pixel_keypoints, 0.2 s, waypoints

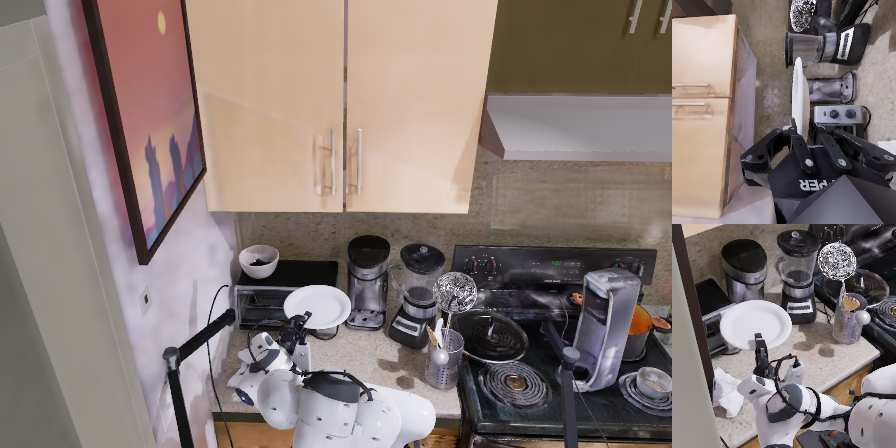R -91 304 1674, 47 -50 73, 1 83 56, 21. Camera 1397, 0 -87 -49

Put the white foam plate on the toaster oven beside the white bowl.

R450644512469600513469619514
